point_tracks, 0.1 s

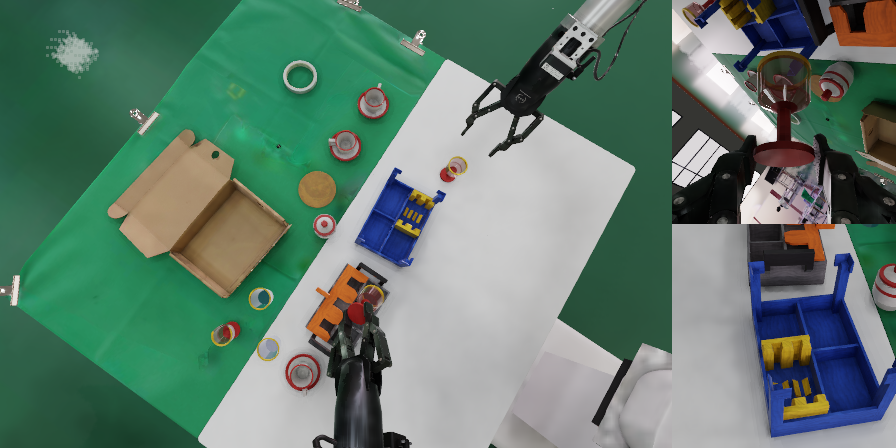R 309 -177 731, -42 60 69, -77 -63 8, 68. L 40 164 623, 4 -74 67, -76 42 50, 41. Camera 886, 0 -15 -99
0: (523.8, 93.9, 0.649)
1: (495.8, 154.3, 0.727)
2: (463.0, 129.1, 0.734)
10: (358.1, 381.8, 0.542)
11: (345.0, 317.8, 0.638)
12: (371.4, 308.2, 0.607)

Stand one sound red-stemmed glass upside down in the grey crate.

0: (521.5, 92.2, 0.664)
1: (498.0, 149.6, 0.751)
2: (464.7, 127.2, 0.758)
10: (358.3, 387.6, 0.550)
11: (345.1, 324.2, 0.645)
12: (366.5, 317.1, 0.626)
